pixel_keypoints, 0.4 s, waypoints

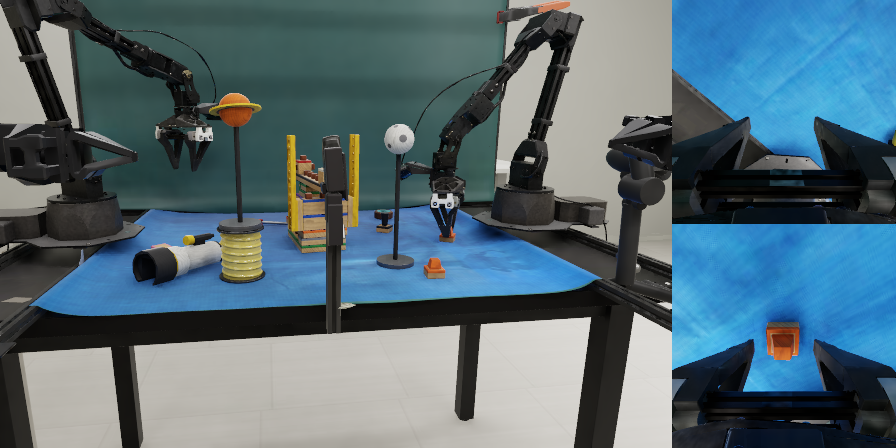R 253 11 1061, 0 98 21, 39 -20 90, 53. L -366 -143 1136, -1 97 23, 85 13 -51, 55. Camera 274, 0 -98 -22

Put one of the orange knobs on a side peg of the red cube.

R613437503607520506613511500 L347337500363414498339411502
